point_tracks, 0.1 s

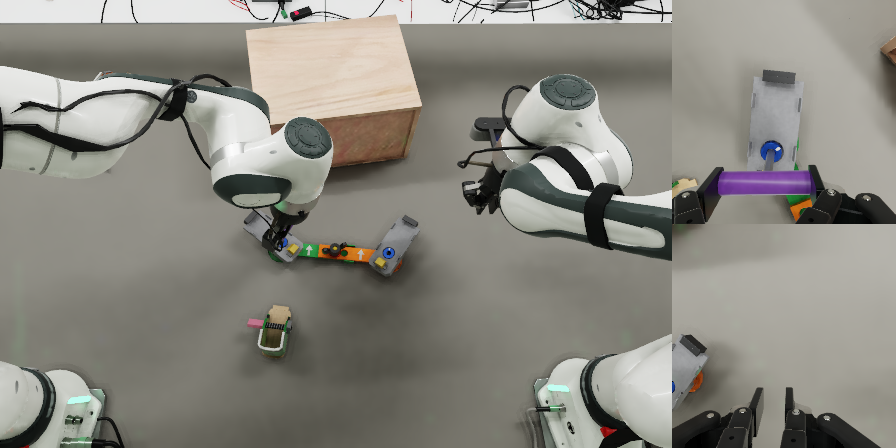R 295 -32 951, -2 40 92, 100 -1 2, 22. L -107 14 992, -19 39 90, 48 -76 43, 72. Camera 1028, 2 -40 -92
0: (506.8, 177.9, 0.841)
1: (475.2, 207.8, 0.950)
2: (496.5, 207.6, 0.951)
10: (290.2, 206.2, 0.884)
11: (295.5, 213.8, 1.012)
12: (271.6, 248.4, 0.972)

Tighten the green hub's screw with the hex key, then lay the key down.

0: (506.8, 177.9, 0.841)
1: (475.3, 207.8, 0.950)
2: (496.6, 207.6, 0.951)
10: (289.8, 205.9, 0.884)
11: (290.4, 220.0, 1.004)
12: (276.8, 239.7, 0.982)
